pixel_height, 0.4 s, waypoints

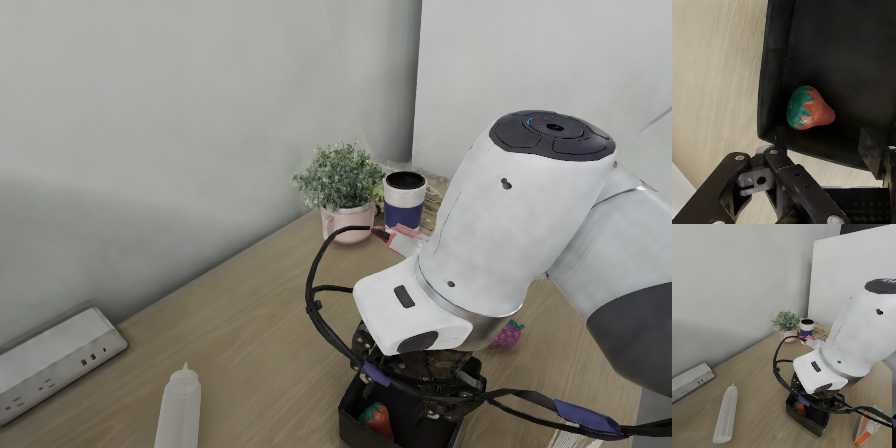R 53 414 263, -23 97 11, 88 25 -40, 60. Camera 507, -2 53 84, 100 3 0

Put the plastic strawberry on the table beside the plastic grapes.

R377427029499501500499
